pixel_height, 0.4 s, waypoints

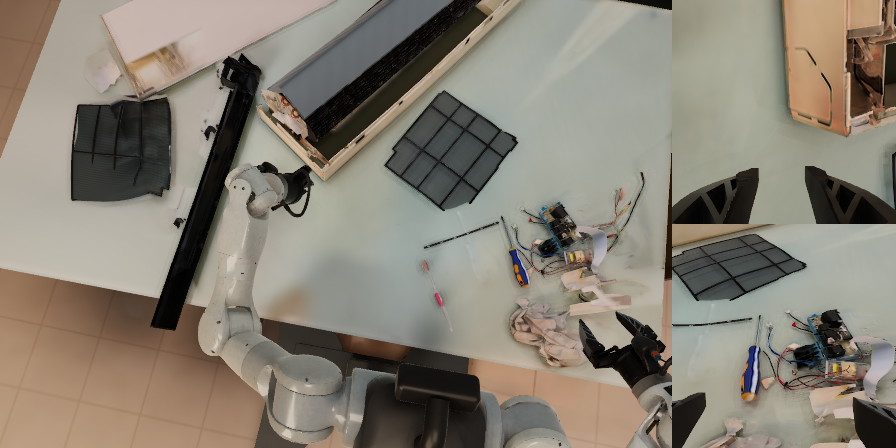R 573 1078 59, -18 59 79, 97 0 23, 80. L -79 1220 417, 44 83 33, 65 -55 52, 25. Camera 1306, 0 97 25, 100 0 0

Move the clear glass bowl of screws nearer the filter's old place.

L244197090480494527503
